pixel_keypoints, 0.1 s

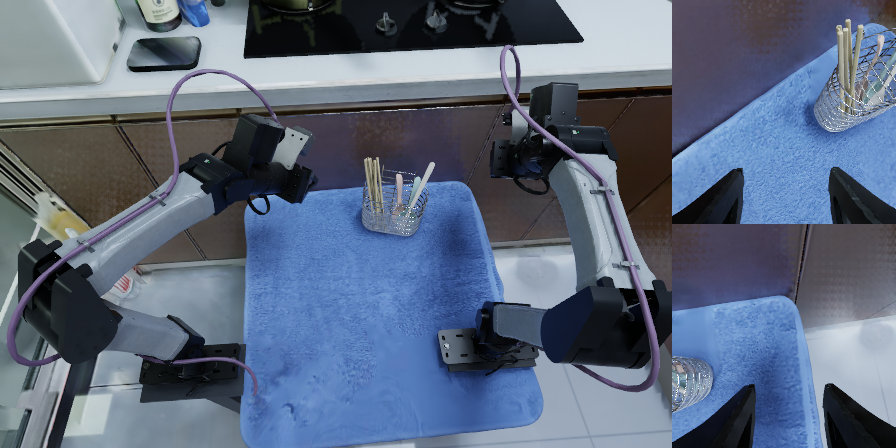R 337 -121 760, 6 -6 100, 100 6 -5, 35. L -66 -95 770, 48 -11 87, 82 42 -39, 44. Camera 840, -1 -53 -85

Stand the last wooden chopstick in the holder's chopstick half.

R694400500651409500682411500 L426431491477439491451421494
